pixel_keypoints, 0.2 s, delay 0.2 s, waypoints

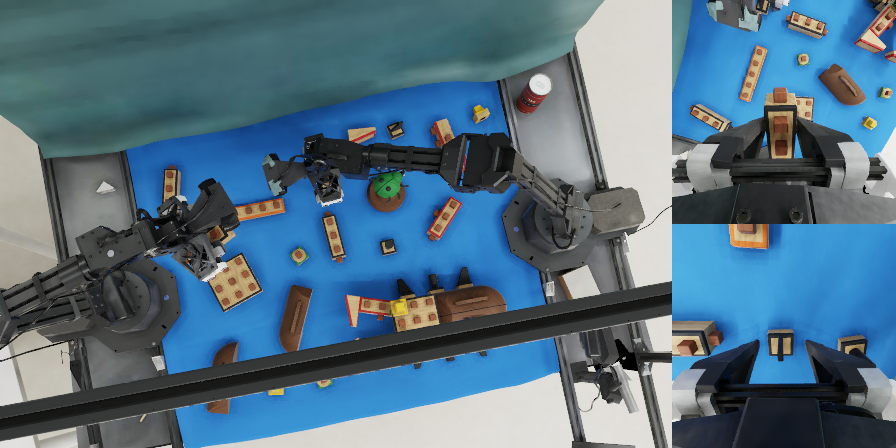R -27 -100 1421, 0 19 98, -27 -95 18, 55. L -221 26 1144, 32 1 95, 54 82 -19, 31. Camera 1399, 0 -21 -98

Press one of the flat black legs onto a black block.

R487415506494462505485412506 L346520504383526506378513501
